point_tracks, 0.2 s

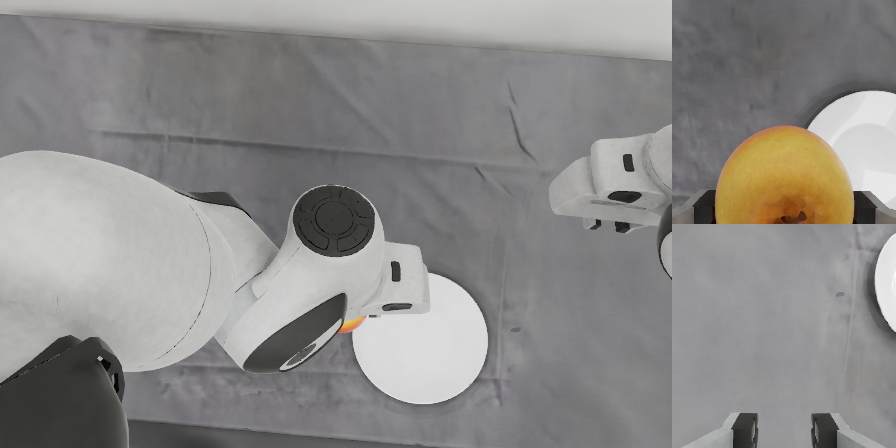R 339 -2 920, -20 40 89, -98 -11 -17, 30. L 6 102 880, 3 37 93, 100 -2 -2, 65. Camera 951, 0 -40 -92
0: (666.5, 178.2, 0.813)
1: (627.2, 224.6, 0.924)
2: (590.5, 220.3, 0.916)
10: (338.8, 279.0, 0.769)
11: (377.0, 309.1, 0.879)
12: (305.3, 310.5, 0.881)

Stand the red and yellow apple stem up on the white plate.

0: (666.5, 178.2, 0.813)
1: (627.6, 224.6, 0.924)
2: (590.1, 220.3, 0.916)
10: (373.5, 280.5, 0.771)
11: (403.4, 313.0, 0.881)
12: (335.6, 314.0, 0.881)
